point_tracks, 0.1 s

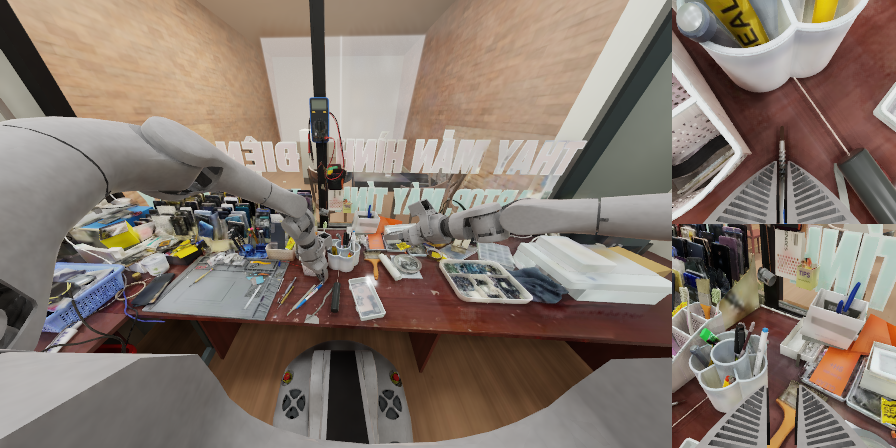R 210 46 739, -42 16 89, 86 -26 45, 26. L -55 234 796, 17 72 67, 78 31 -54, 5. Base. Camera 618, 0 -86 -50
0: (413.4, 232.3, 0.632)
1: (385.1, 237.5, 0.729)
2: (393.5, 234.2, 0.749)
10: (316.2, 262.8, 0.715)
11: (325.3, 280.7, 0.789)
12: (320.8, 277.9, 0.802)
base: (0.000, 0.000, 0.000)

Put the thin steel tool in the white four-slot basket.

0: (413.4, 232.3, 0.632)
1: (385.0, 237.6, 0.729)
2: (393.6, 234.1, 0.749)
10: (316.1, 263.1, 0.714)
11: (324.7, 280.7, 0.789)
12: (321.2, 278.5, 0.800)
